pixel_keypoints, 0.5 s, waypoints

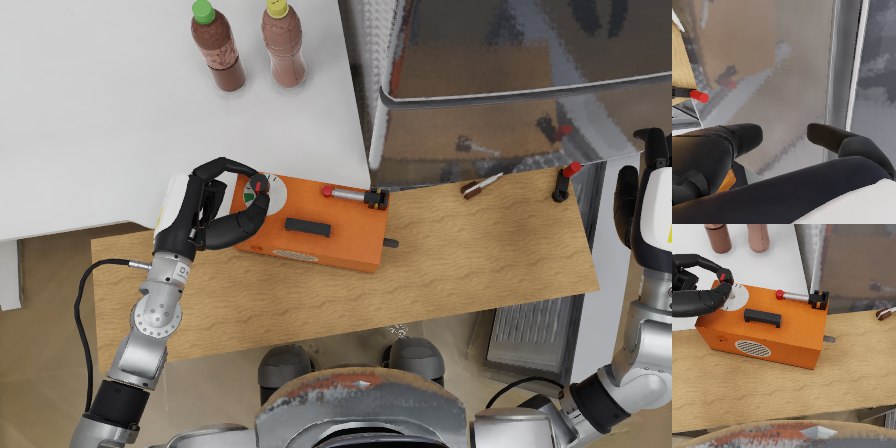R 374 -86 643, 1 -66 75, -4 -75 -66, 38, tips -19 95 190, -19 148 198, -18 100 111, -38 101 108, -57 106 101. L -113 -55 750, 90 -37 25, -42 -88 22, 26, tips 10 101 190, 12 142 195, 12 102 112, 31 108 109, 50 113 101. Camera 891, 0 -21 -98

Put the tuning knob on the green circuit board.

R845490500789428503806365498t500501500m500500500r500500500l500500500 L346491521422439515427456523t500499500i500500500m500500500r500500500
